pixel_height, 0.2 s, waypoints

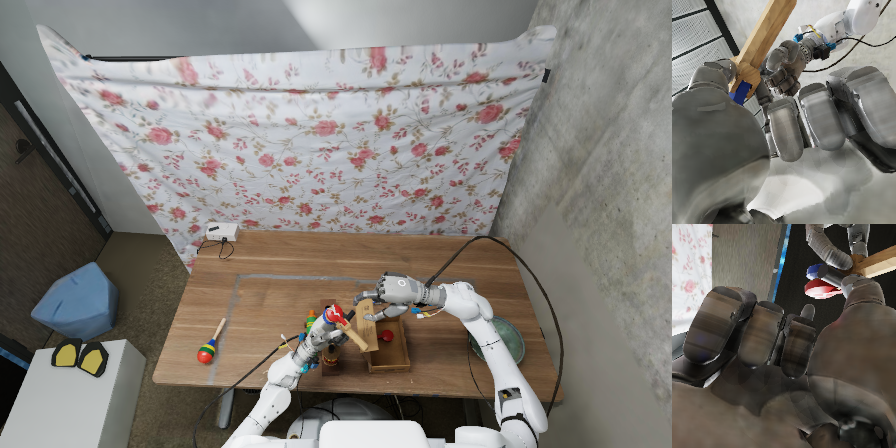R 77 895 482, -76 64 -8, 59 64 -49, 36, tips -60 -139 235, -57 -186 235, -29 -144 135, -8 -146 131, 11 -151 124. L 25 936 449, 62 -64 -46, 62 4 79, 20, tips -66 151 222, -66 180 222, -32 151 125, -12 153 123, 9 160 116. Camera 1332, 0 75 67, 100 0 0

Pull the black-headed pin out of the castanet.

R360310433500500501499m500500500r500500500 L344328396500500500480
